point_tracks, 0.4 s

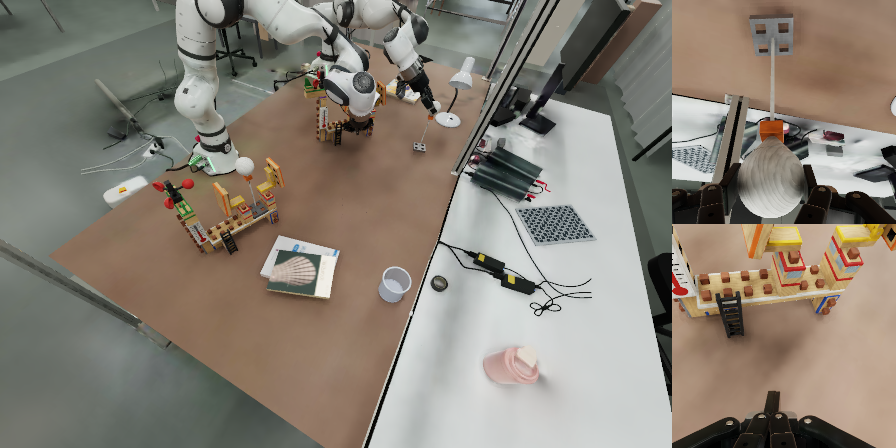R 94 -403 1168, 3 8 100, 98 -20 -2, 0. L 436 -518 1188, 65 55 52, 19 -78 59, 56. Camera 860, 6 -60 -80
0: (358.9, 118.9, 1.048)
1: (355.2, 132.3, 1.168)
2: (359.8, 131.4, 1.168)
10: (420.8, 85.5, 1.125)
11: (433.6, 103.3, 1.210)
12: (434.1, 112.2, 1.166)

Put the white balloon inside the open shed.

0: (359.0, 118.8, 1.048)
1: (355.3, 132.2, 1.168)
2: (359.8, 131.3, 1.168)
10: (422.3, 64.1, 1.073)
11: (435.4, 87.8, 1.144)
12: (434.8, 91.8, 1.123)
